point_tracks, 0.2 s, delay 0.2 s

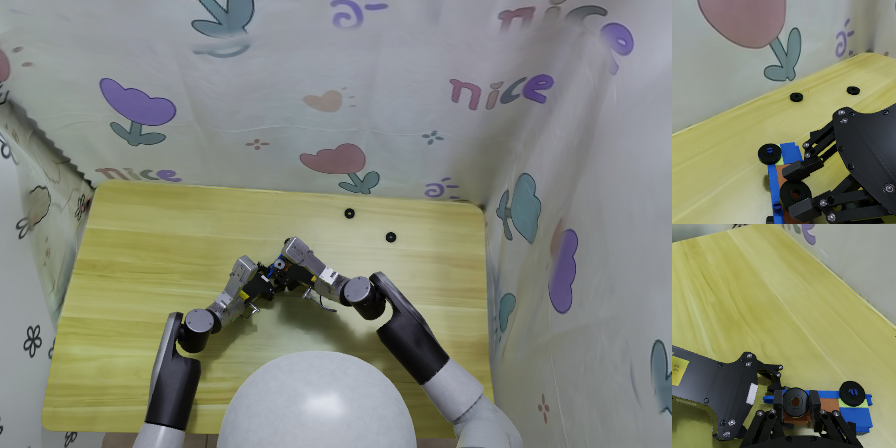R -125 96 1235, -72 -22 65, 54 -78 33, 24. L -147 120 1280, 56 -41 72, 75 61 -24, 28. Camera 1248, 1 -39 -92
0: (318.4, 280.4, 1.156)
1: (276.8, 272.9, 1.227)
2: (287.7, 257.6, 1.242)
10: (240.7, 298.7, 1.194)
11: (282.3, 279.8, 1.275)
12: (267.9, 267.3, 1.286)

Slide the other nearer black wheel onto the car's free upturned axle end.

0: (314.2, 278.7, 1.162)
1: (274.7, 269.1, 1.235)
2: (283.1, 257.9, 1.247)
10: (240.7, 298.8, 1.194)
11: (280.4, 278.2, 1.276)
12: (269.7, 268.9, 1.285)
